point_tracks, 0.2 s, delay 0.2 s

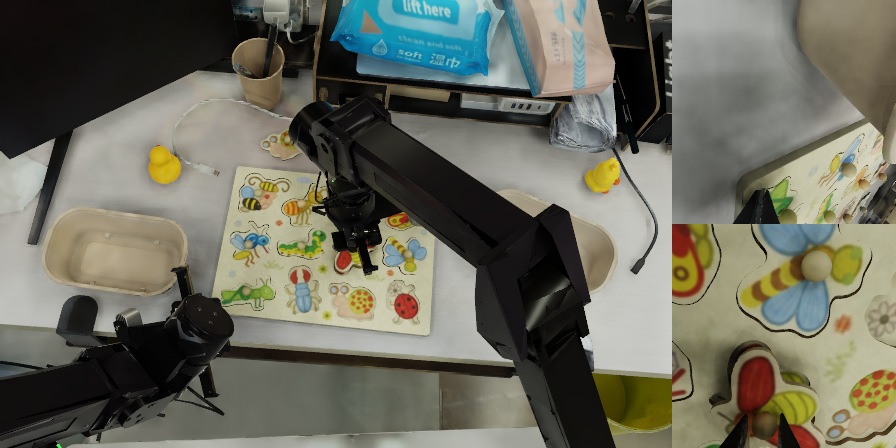R 22 27 880, 3 51 86, 23 83 -50, 11. L -158 113 856, 14 -27 95, -14 -96 -25, 0. Camera 850, 2 -40 -91
0: (351.2, 195.2, 0.777)
1: (349.1, 233.9, 0.888)
2: (354.6, 253.2, 0.872)
10: (183.9, 349.8, 0.742)
11: (215.9, 301.9, 0.853)
12: (218.7, 315.8, 0.858)

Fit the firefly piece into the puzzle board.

0: (350.2, 196.3, 0.780)
1: (349.7, 238.2, 0.888)
2: (353.2, 250.6, 0.878)
10: (181.6, 354.5, 0.745)
11: (212.8, 309.6, 0.858)
12: (215.2, 323.7, 0.862)
